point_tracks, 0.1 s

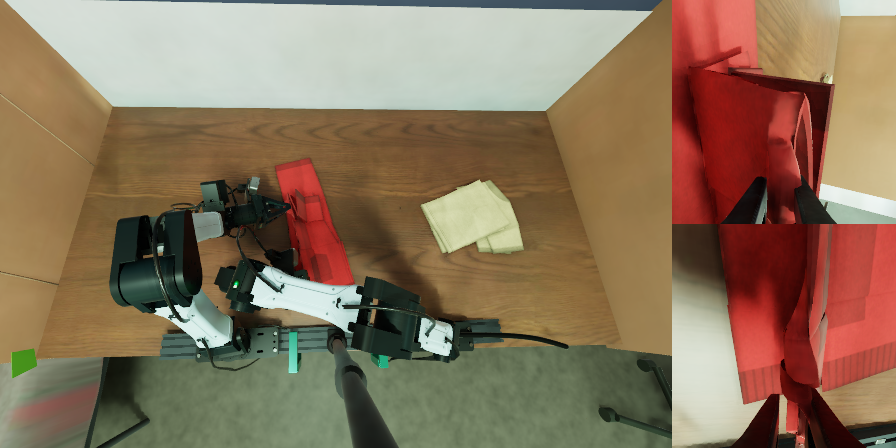R -85 164 688, 27 24 93, 94 -27 -20, 12. L -146 -47 759, 88 -19 44, 34 -38 -86, 12. Camera 785, 4 -32 -95
0: (281.6, 286.5, 0.577)
1: (297.3, 289.1, 0.692)
2: (308.7, 286.3, 0.685)
10: (240.8, 215.1, 0.707)
11: (285.5, 205.1, 0.746)
12: (283.5, 209.9, 0.773)

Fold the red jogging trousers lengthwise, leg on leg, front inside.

0: (282.3, 286.9, 0.580)
1: (300.7, 289.1, 0.693)
2: (307.7, 287.4, 0.689)
10: (241.4, 216.3, 0.709)
11: (285.8, 207.5, 0.752)
12: (284.5, 210.6, 0.769)
